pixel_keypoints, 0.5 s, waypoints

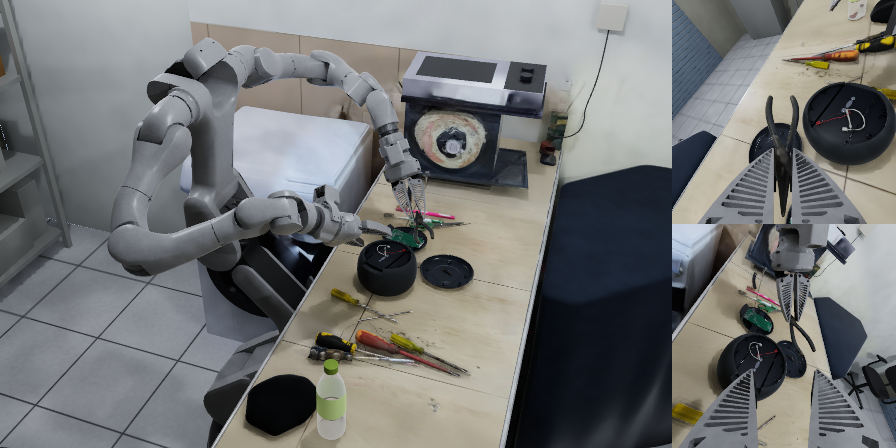R 96 33 1759, 62 18 76, 77 -32 -55, 76. L 227 -21 1933, 31 94 -10, -93 32 16, 20. Camera 1230, 0 -83 -56

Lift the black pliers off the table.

R509507500522529501554510499 L547438468556502463562499461
